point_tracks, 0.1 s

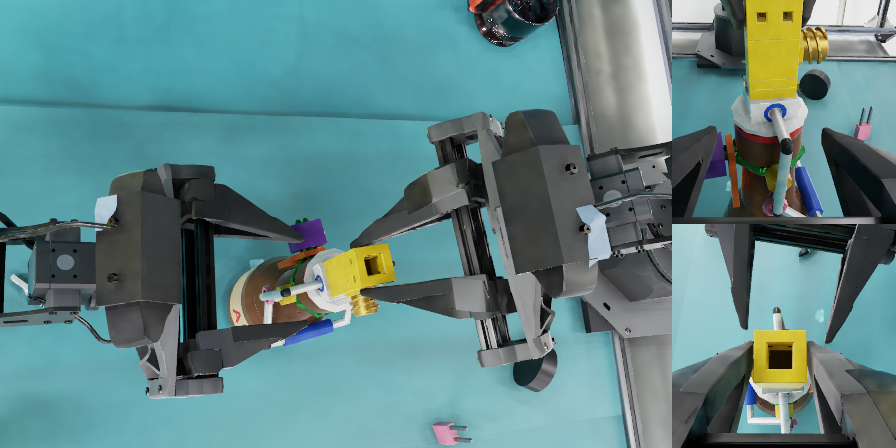R 24 28 504, -90 24 37, -20 -97 14, 26. L -33 40 544, 89 4 46, 7 97 -22, 56. Camera 696, 37 -21 -90
0: (554.9, 222.2, 0.459)
1: (380.1, 299.7, 0.501)
2: (365.8, 232.4, 0.507)
10: (119.1, 278.4, 0.489)
11: (293.2, 334.0, 0.535)
12: (287.6, 228.0, 0.552)

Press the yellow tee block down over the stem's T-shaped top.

0: (555.2, 222.2, 0.459)
1: (376.3, 280.6, 0.503)
2: (370.0, 251.0, 0.506)
10: (113.9, 278.2, 0.491)
11: (286.9, 333.9, 0.539)
12: (281.4, 227.7, 0.556)
